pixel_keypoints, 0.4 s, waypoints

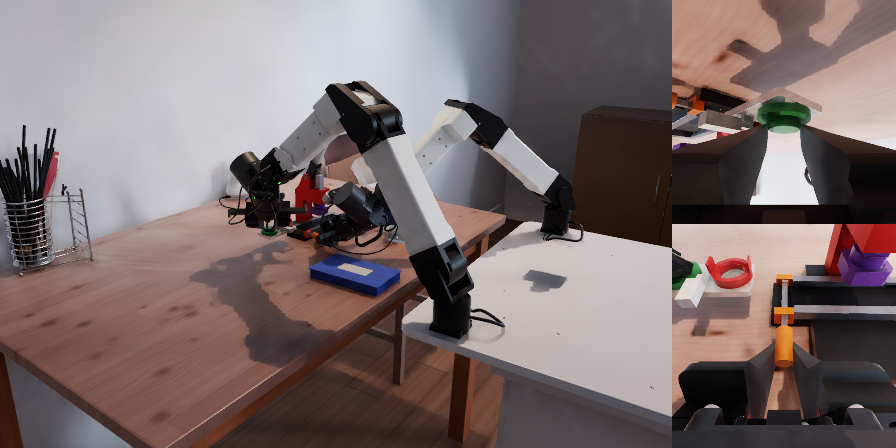R -36 36 1377, -65 31 70, 65 -26 72, 15. L -154 4 1332, -6 40 91, -100 3 -8, 24. Camera 502, 1 -94 -33

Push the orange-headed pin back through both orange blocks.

R516499505479524508485520501 L431469500429503501438502499
